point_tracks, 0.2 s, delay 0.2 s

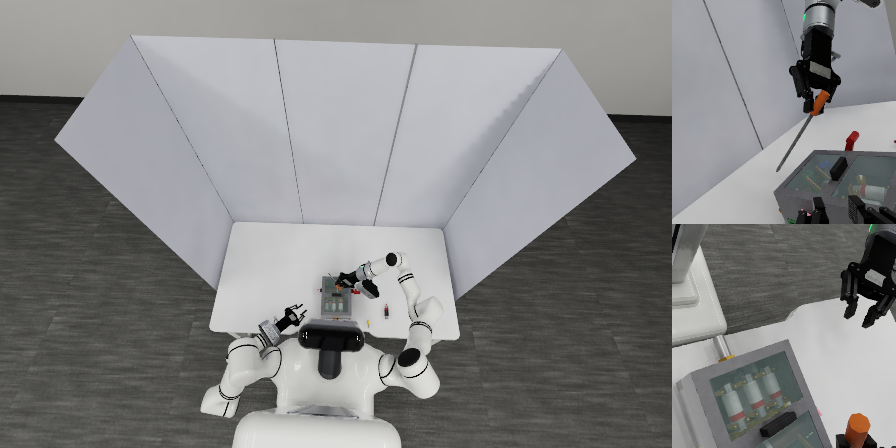R 13 266 1347, -66 41 63, -71 -61 -36, 14. L -150 375 1332, 72 -46 52, 60 79 -12, 26. Camera 1504, 1 -50 -87
0: (358.1, 275.8, 1.272)
1: (341.6, 285.9, 1.353)
2: (336.2, 281.8, 1.341)
10: (279.6, 326.8, 1.269)
11: (304.9, 313.7, 1.329)
12: (298.8, 305.1, 1.334)

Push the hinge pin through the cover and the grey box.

0: (348.5, 280.2, 1.252)
1: (329.7, 294.3, 1.308)
2: (326.7, 291.0, 1.305)
10: (279.6, 326.8, 1.269)
11: (304.8, 313.6, 1.329)
12: (298.8, 305.1, 1.335)
